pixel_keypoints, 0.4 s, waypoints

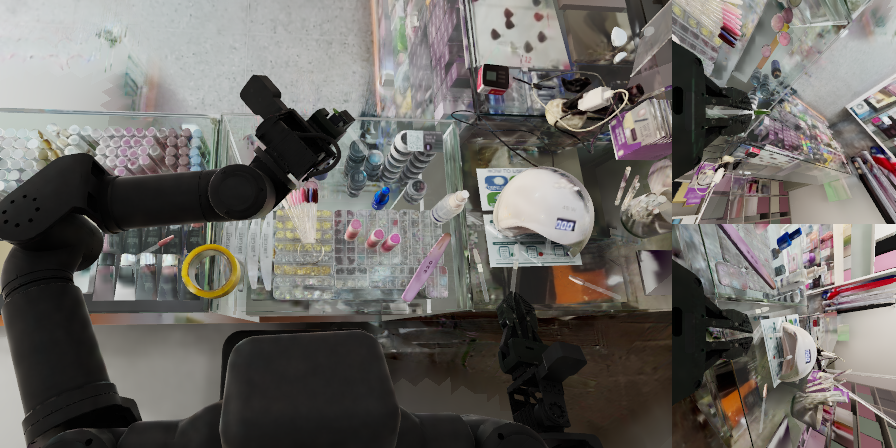R 372 154 854, 14 -69 71, 97 23 4, 8. L 14 -195 801, 32 -36 88, 65 -59 -48, 7. Camera 860, 9 -25 -96

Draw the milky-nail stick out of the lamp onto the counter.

R698693516662618511671615513 L486368500510348502504358498
